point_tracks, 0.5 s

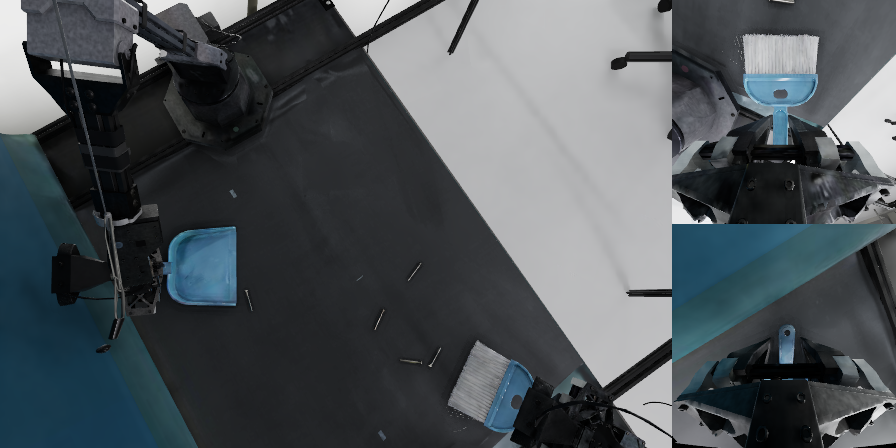R -369 88 761, -39 11 92, -5 -99 10, 48. L 343 318 650, -5 16 99, 47 -87 16, 24. Camera 792, 0 -18 -98
0: (140.2, 269.8, 0.652)
1: (144.3, 287.5, 0.758)
2: (144.3, 252.2, 0.765)
10: (595.3, 446.4, 0.531)
11: (549.6, 404.6, 0.653)
12: (539.2, 430.1, 0.646)

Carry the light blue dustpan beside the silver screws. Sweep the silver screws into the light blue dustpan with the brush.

0: (148.1, 262.5, 0.650)
1: (152.6, 291.0, 0.752)
2: (151.7, 248.1, 0.767)
10: (595.3, 446.5, 0.531)
11: (546.8, 411.5, 0.651)
12: (542.2, 423.1, 0.648)
